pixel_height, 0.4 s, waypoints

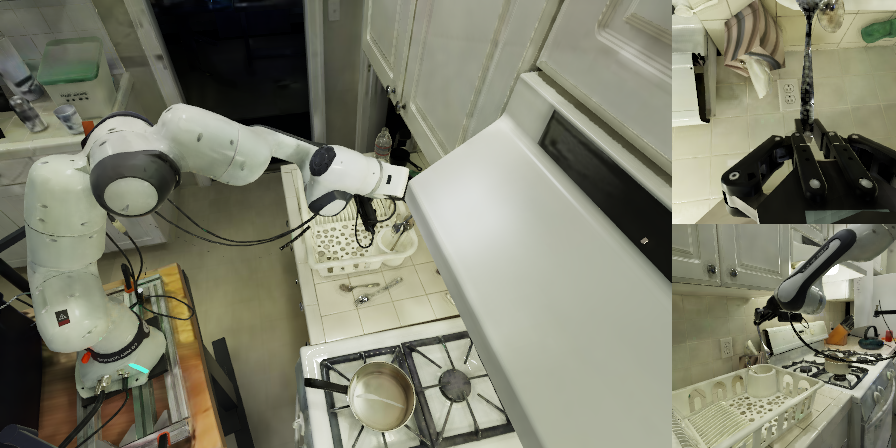R 237 651 634, 78 57 25, -25 -9 96, 15. Camera 966, 0 77 64, 100 0 0

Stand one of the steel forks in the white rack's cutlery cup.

R421212241505503495485
